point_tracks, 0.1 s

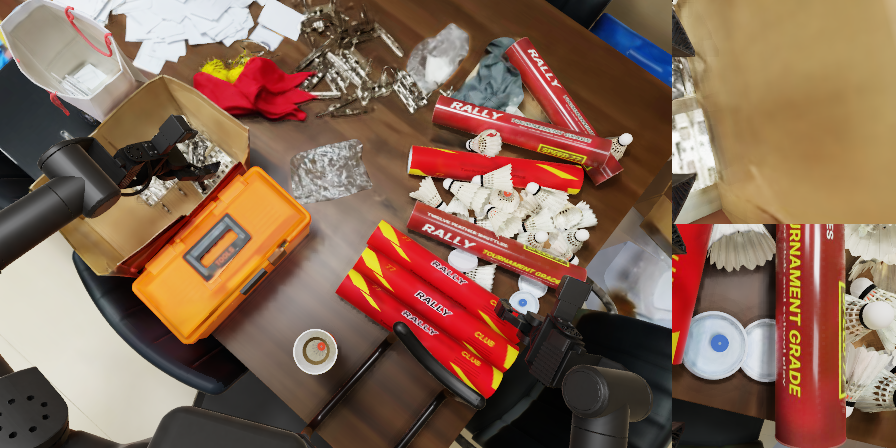R 411 188 1077, 15 -13 98, 92 39 -9, 108. L -295 -170 1167, 44 -26 86, 60 80 -6, 84. Camera 1169, 0 -21 -98
0: (544.2, 332.6, 0.960)
1: (501.6, 301.0, 1.083)
2: (559.3, 325.3, 1.071)
10: (169.4, 158.0, 1.064)
11: (220.4, 168.0, 1.163)
12: (193.9, 132.0, 1.170)

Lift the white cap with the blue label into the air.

0: (544.1, 332.6, 0.960)
1: (501.7, 301.0, 1.083)
2: (559.1, 325.2, 1.072)
10: (169.2, 158.0, 1.064)
11: (220.6, 168.4, 1.163)
12: (193.6, 131.7, 1.170)
